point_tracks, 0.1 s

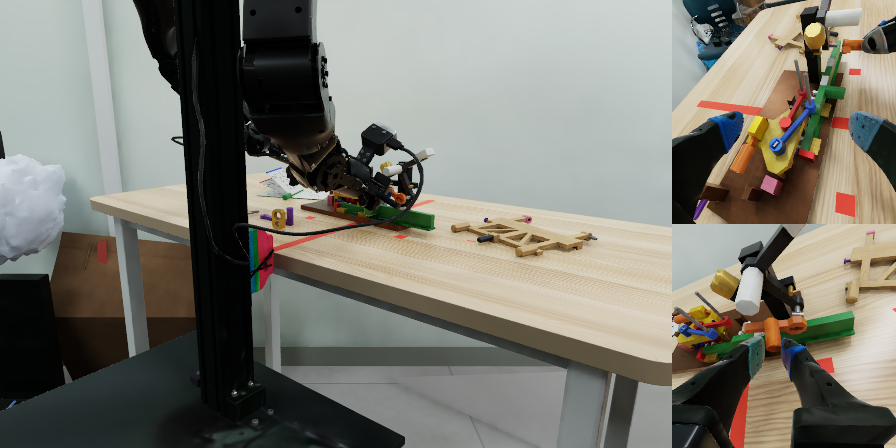R 84 -56 840, 55 14 83, 68 49 -54, 13. L 11 -108 963, 90 38 -20, -37 45 -81, 94. Camera 230, 0 -97 -25
0: (347.9, 177.2, 0.741)
1: (376.6, 187.9, 0.849)
2: (390.5, 196.6, 0.831)
10: (289.4, 150.7, 0.987)
11: (331.0, 181.7, 0.917)
12: (351.0, 161.5, 1.010)

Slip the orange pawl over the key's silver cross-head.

0: (348.1, 177.6, 0.741)
1: (379.6, 189.9, 0.846)
2: (387.9, 195.0, 0.835)
